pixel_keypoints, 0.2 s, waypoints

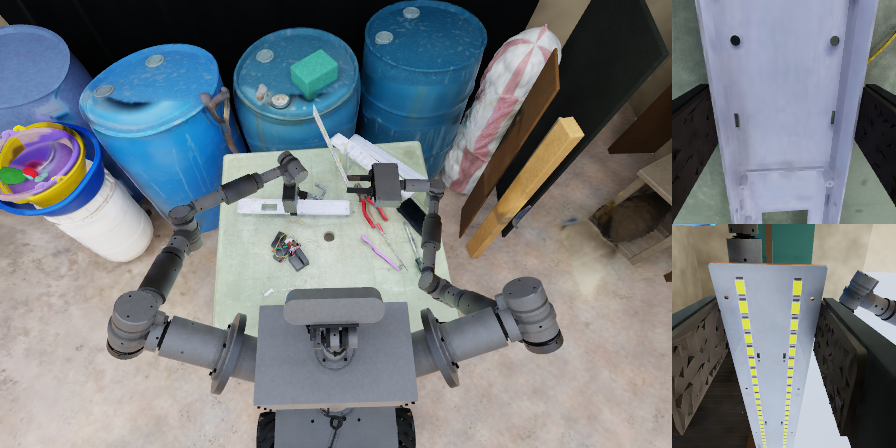R 48 -132 1278, -100 -1 -8, 3 89 -46, 38. L -159 -70 1482, 0 46 89, -2 89 -46, 59. Camera 1326, 0 -46 -89

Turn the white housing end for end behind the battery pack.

R550442500514432498515450502 L457451509459486510460464506
